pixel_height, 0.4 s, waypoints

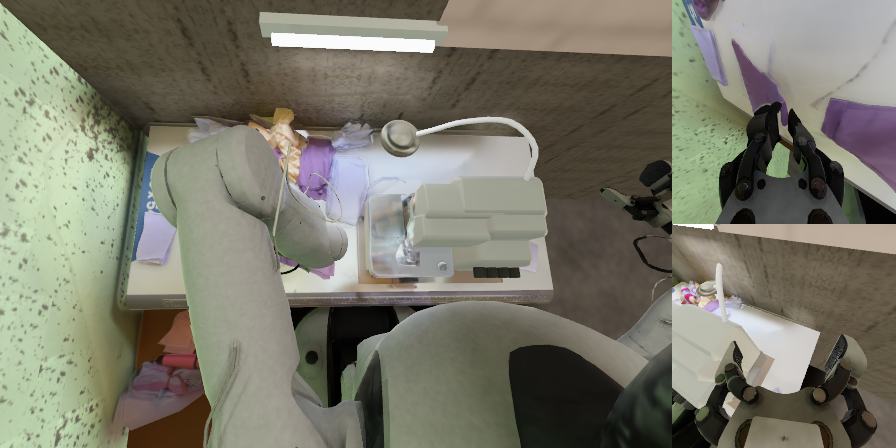R 623 539 234, -43 30 85, 90 2 44, 121. L -141 813 122, -61 79 8, 79 61 6, 8. Camera 864, 7 97 22, 100 -7 0

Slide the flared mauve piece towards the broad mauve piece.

L270248038495509489492
